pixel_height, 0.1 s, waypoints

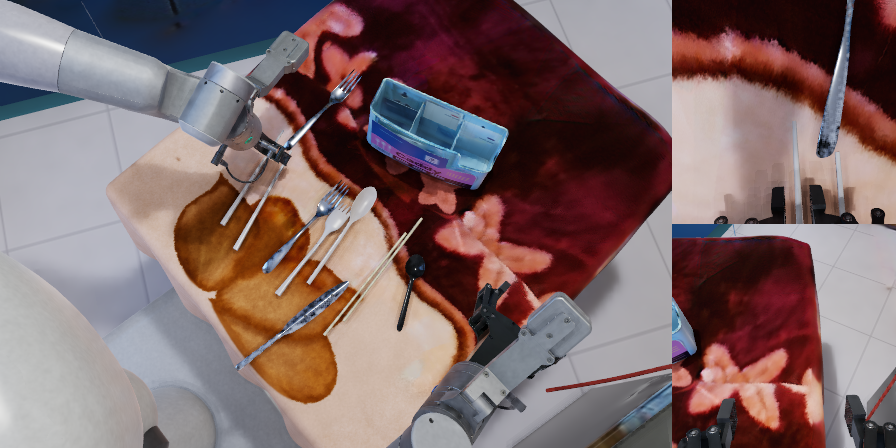R 214 783 130, 56 58 60, 72 3 -70, 70. L -108 988 423, 12 97 22, 87 0 -50, 16. Camera 1020, 0 96 29, 100 0 0

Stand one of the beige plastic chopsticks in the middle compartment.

L265153020499500500501
